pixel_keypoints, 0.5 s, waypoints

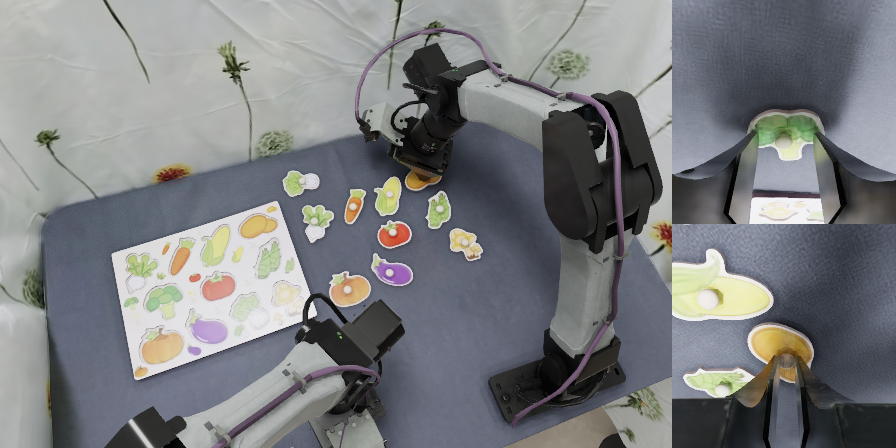R 156 -94 930, -27 35 90, 23 -88 41, 13. L -11 247 773, 6 55 83, -88 42 -22, 45. Camera 822, 0 -43 -90

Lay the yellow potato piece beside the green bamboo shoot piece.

R617374500585431503587417497 L488706496473760498513726498
